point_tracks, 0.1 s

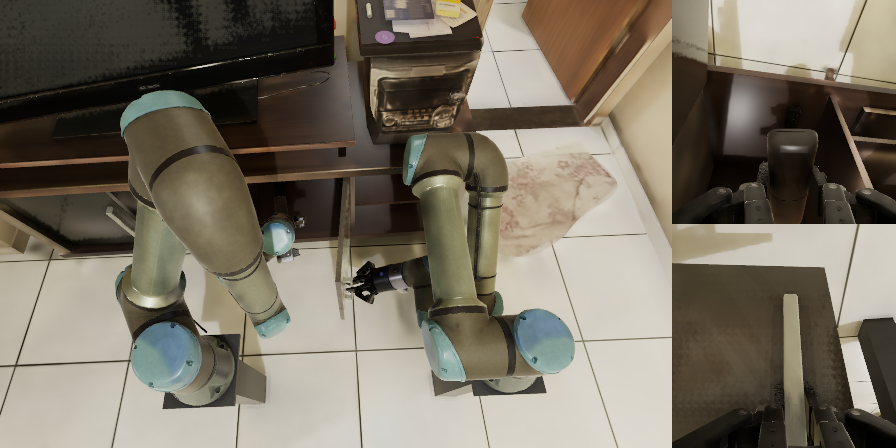R 46 197 1229, -74 27 62, -7 88 -47, 17. L -156 -6 1141, -9 -12 99, -98 18 -7, 35. Camera 1408, -2 -46 -89
0: (381.4, 279.7, 1.155)
1: (350.9, 280.8, 1.238)
2: (350.2, 292.1, 1.220)
10: (280.8, 227.1, 1.022)
11: (273.6, 223.5, 1.139)
12: (292.2, 220.2, 1.143)

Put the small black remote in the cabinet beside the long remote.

0: (381.4, 279.7, 1.155)
1: (350.7, 283.4, 1.234)
2: (350.4, 289.5, 1.224)
10: (281.1, 229.1, 1.102)
11: (280.5, 224.4, 1.221)
12: (286.9, 223.5, 1.222)
